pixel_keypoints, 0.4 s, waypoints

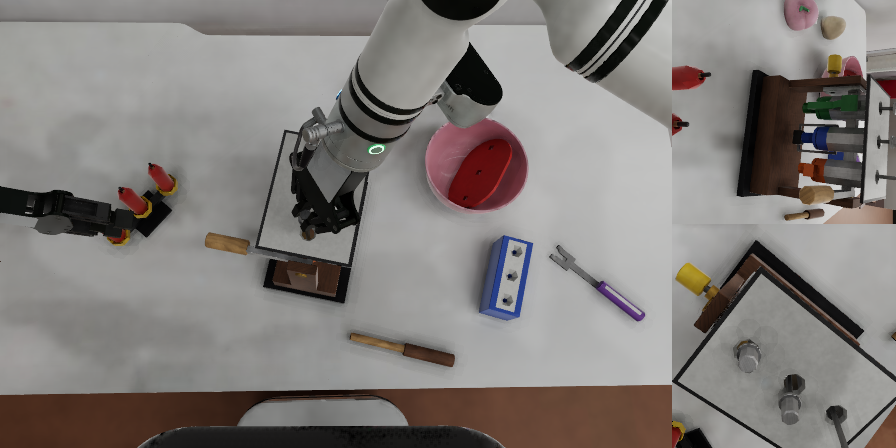R -29 -10 553, -33 42 84, 51 83 -22, 12. L -239 -1 568, 83 17 54, 56 -22 -80, 39. Camera 782, 3 -27 -96

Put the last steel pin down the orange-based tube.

R511409551469484539478507544 L148466500284490504272507497
